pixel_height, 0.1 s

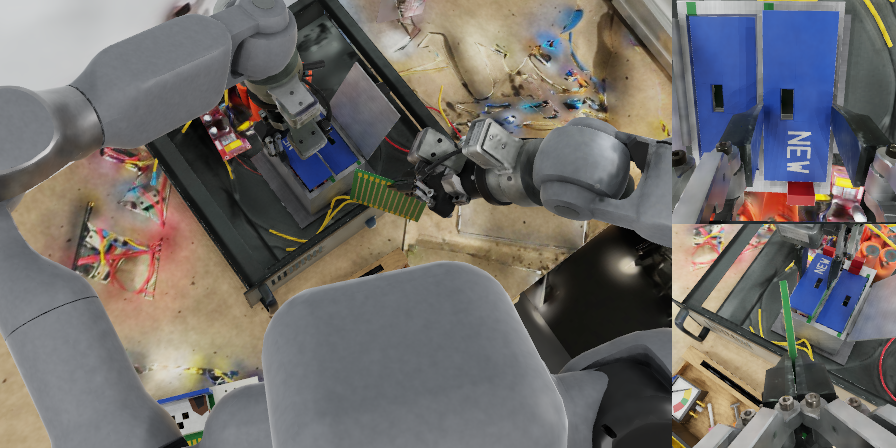R 75 1041 362, -61 77 20, 32 0 95, 5. L -56 1171 460, 14 98 -12, -81 4 -59, 42. Camera 1293, 0 96 28, 100 0 0

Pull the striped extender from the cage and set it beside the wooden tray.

R393185252500500500495 L299153121500500500458
